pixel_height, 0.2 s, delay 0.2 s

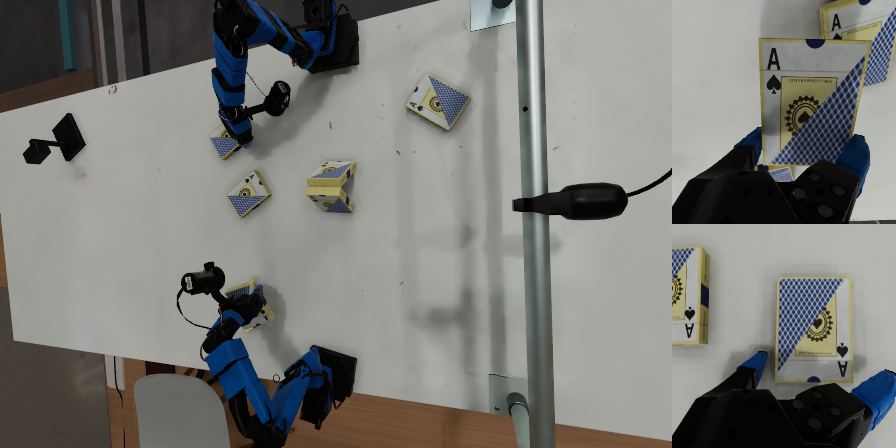R -456 627 132, -41 86 -30, -54 4 84, 85. L -396 563 -184, -21 95 24, -92 -11 -36, 65. Camera 645, -36 93 -7, 93 36 0

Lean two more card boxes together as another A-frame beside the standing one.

R246134006500502500501 L251292082500500500459
